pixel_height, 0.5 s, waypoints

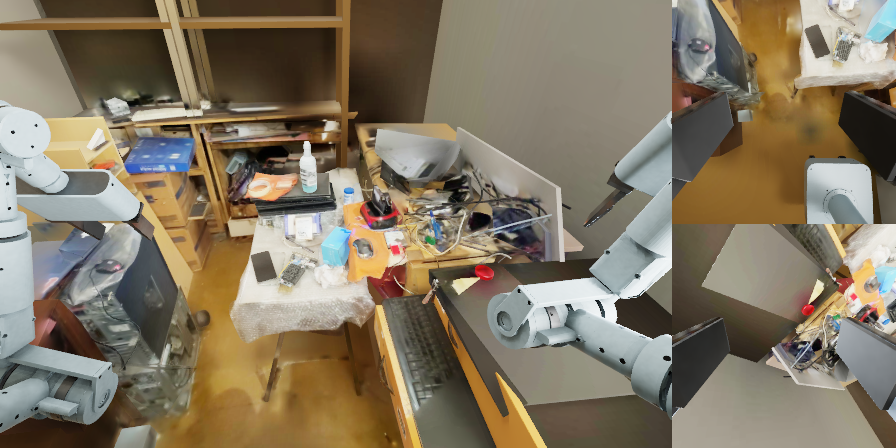R 425 287 367, 4 92 39, -75 -24 62, 88. L -415 379 497, -2 88 48, 100 2 2, 88. Base. Camera 835, 0 59 81, 100 0 0

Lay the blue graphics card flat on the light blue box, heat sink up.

R628234548500500500500 L124231456 B524502493
